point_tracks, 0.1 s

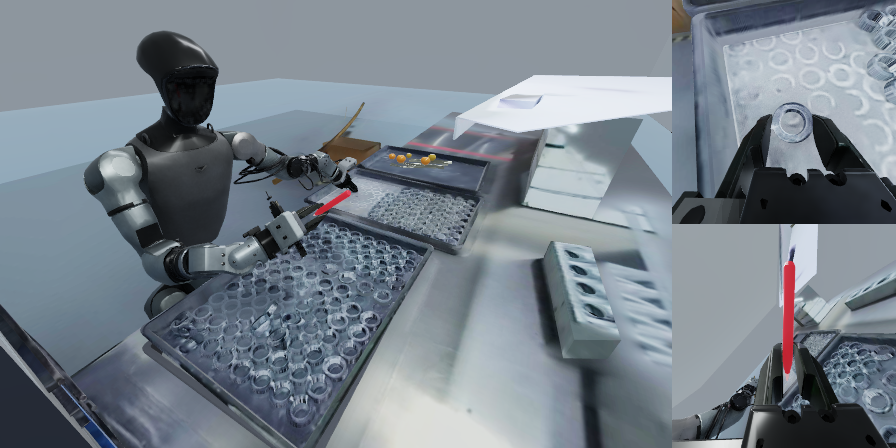R -29 -25 571, 80 -51 33, 52 85 5, 11. L 63 -140 1178, 56 35 75, 64 38 -66, 42. Camera 509, 0 -86 -52
0: (266.6, 243.9, 0.532)
1: (316.9, 204.0, 0.570)
2: (325.4, 217.7, 0.572)
10: (334.7, 174.3, 1.089)
11: (357.2, 191.1, 1.158)
12: (346.7, 186.4, 1.199)

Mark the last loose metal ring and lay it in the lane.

0: (266.6, 243.8, 0.532)
1: (318.4, 206.3, 0.571)
2: (323.9, 215.2, 0.572)
10: (331.7, 166.1, 1.064)
11: (352.2, 182.4, 1.143)
12: (349.0, 180.8, 1.157)
